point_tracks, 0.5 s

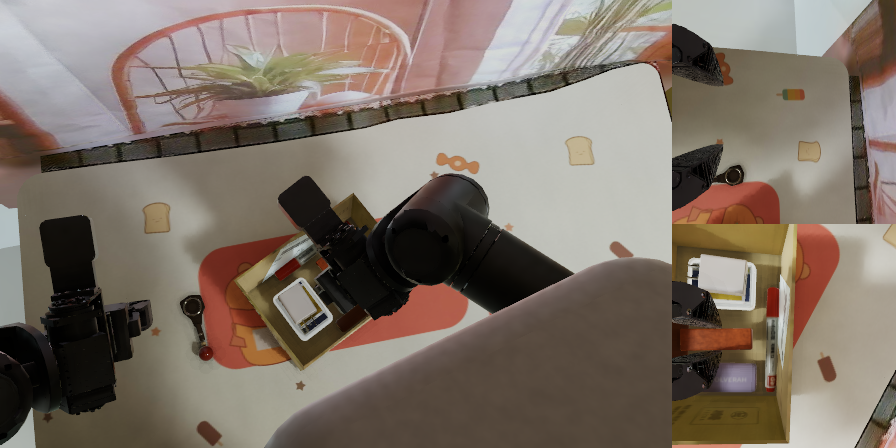R 4 75 981, -12 9 99, 77 -62 15, 23. L -290 111 871, -23 -6 97, 97 -14 22, 60. Camera 1028, 0 -25 -97
0: (351.5, 275.9, 0.862)
1: (327.6, 286.7, 0.977)
2: (350.7, 267.5, 0.984)
10: (93.2, 332.6, 0.754)
11: (136.8, 307.6, 0.879)
12: (70.3, 318.1, 0.862)

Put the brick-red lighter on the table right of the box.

0: (362.0, 273.0, 0.810)
1: (332.4, 276.8, 0.926)
2: (353.3, 259.9, 0.931)
10: (93.1, 332.7, 0.754)
11: (136.9, 307.5, 0.879)
12: (70.3, 318.1, 0.862)
